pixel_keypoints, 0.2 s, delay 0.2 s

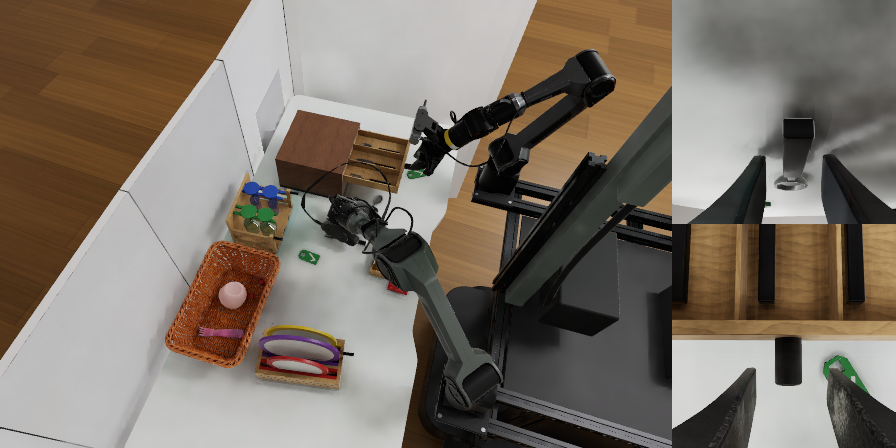R 225 -175 1245, -48 33 81, 28 -82 50, 36. L 92 -36 1298, 36 -5 93, -83 -48 29, 30. Camera 1107, 0 -52 -85

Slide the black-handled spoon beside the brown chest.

R611374496579419494584392498 L518483501523474502540488501
